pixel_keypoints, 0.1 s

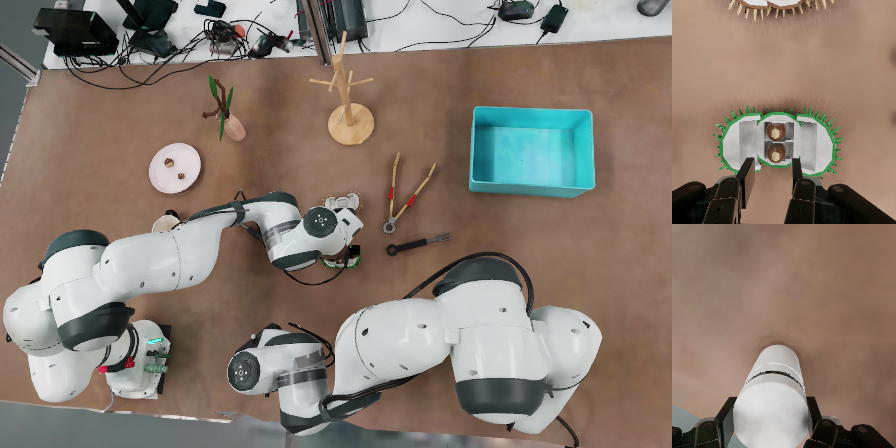R -110 380 1094, 16 30 94, 78 -62 7, 60. L 7 95 1202, 13 27 95, 99 -3 -12, 34. Camera 1247, -14 -27 -95

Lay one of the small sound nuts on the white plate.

R445717511452723511464708509 L498538517512551516496551515
